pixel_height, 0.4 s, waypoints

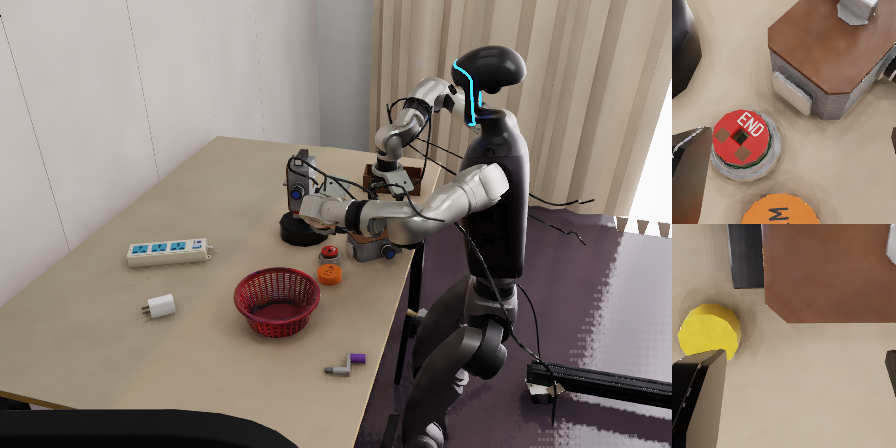R 120 659 1199, 3 100 3, -93 4 -37, 59. L 6 628 1055, 28 63 73, 92 4 -39, 68. Camera 756, 0 51 86, 100 0 0

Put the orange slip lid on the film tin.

R392197097500498502501 L335226121482507511499
